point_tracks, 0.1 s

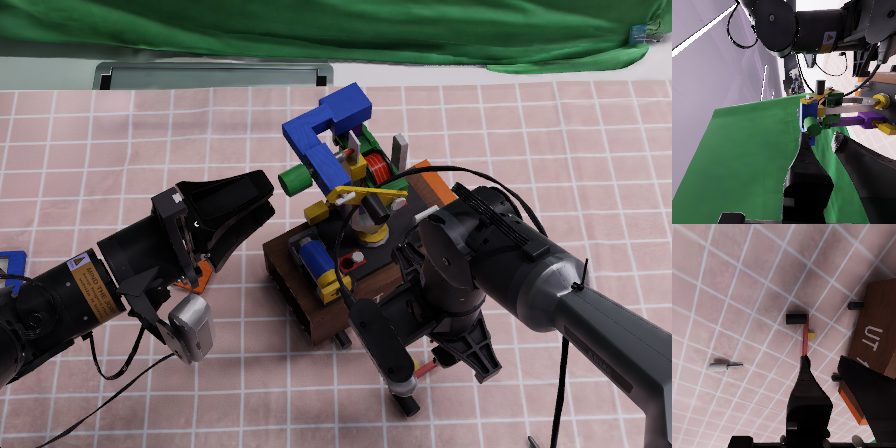R 94 110 852, -3 46 89, -52 -77 38, 42. L -65 -18 720, 85 -46 25, -5 40 92, 31. Camera 861, 0 -49 -87
0: (451.0, 289.0, 0.745)
1: (451.0, 363.5, 0.840)
2: (415.1, 311.5, 0.864)
10: (123.3, 271.1, 0.690)
11: (257.6, 215.0, 0.743)
12: (255.6, 188.9, 0.697)

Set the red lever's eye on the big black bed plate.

0: (453.1, 290.8, 0.748)
1: (459.4, 367.6, 0.840)
2: (421.6, 317.9, 0.865)
10: (123.3, 271.0, 0.690)
11: (257.4, 214.9, 0.743)
12: (255.6, 188.8, 0.696)
